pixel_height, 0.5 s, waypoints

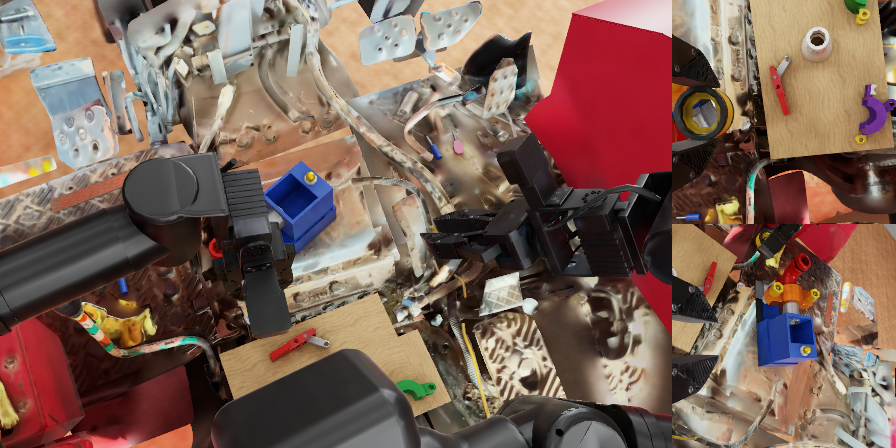R 141 827 387, -64 70 32, 62 22 75, 29. L -114 907 337, -5 100 1, -97 -5 -24, 48. Camera 1167, 0 90 44, 100 0 0

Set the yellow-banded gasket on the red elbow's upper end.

R436234340500500500499 L231246289500498498455
